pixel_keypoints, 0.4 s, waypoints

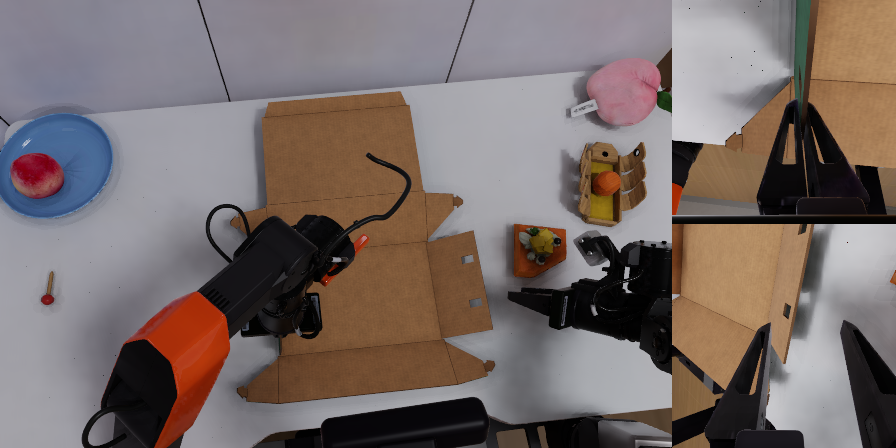R 271 103 802, -70 -11 70, 71 -1 70, 42. L -80 156 791, -10 49 87, 99 -5 14, 3. Camera 870, 0 -34 -94

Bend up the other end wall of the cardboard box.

R751586565660578537669585532 L445616500451661500439663501
